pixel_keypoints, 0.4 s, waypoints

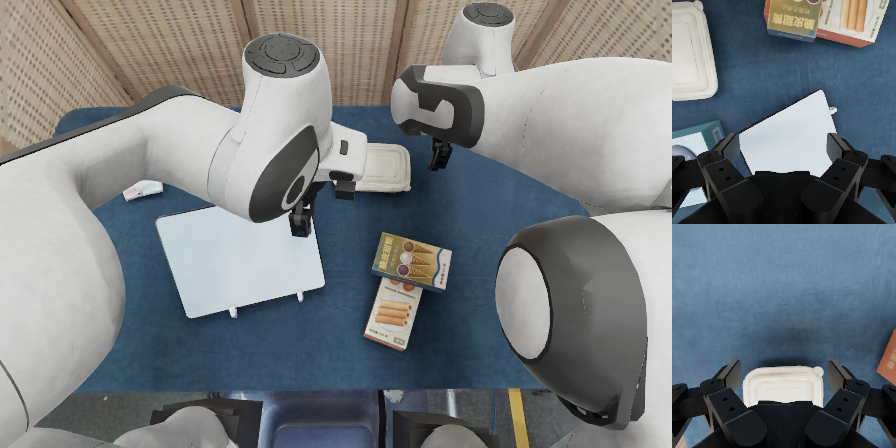R 212 -162 821, 1 40 92, -9 92 -39, 85. L -46 -31 648, 1 38 92, -12 92 -38, 85. Camera 826, 0 -38 -92

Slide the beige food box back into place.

R625323433606349446609416439 L467420499469517498478431501
